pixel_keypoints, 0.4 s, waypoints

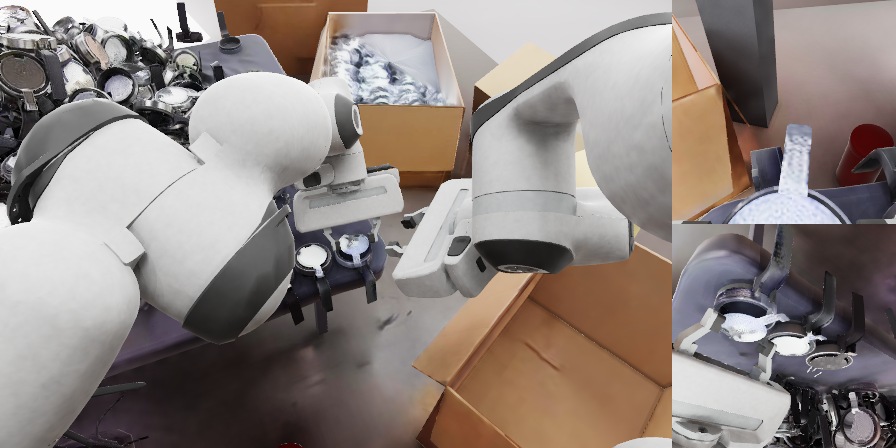R 98 16 640, -71 6 70, -48 69 -55, 44. L 34 30 800, 18 97 16, -97 20 -13, 56. Camera 696, -1 -62 -78

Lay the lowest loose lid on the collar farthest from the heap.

R642511500575492502556541498 L498434500499536499534516509
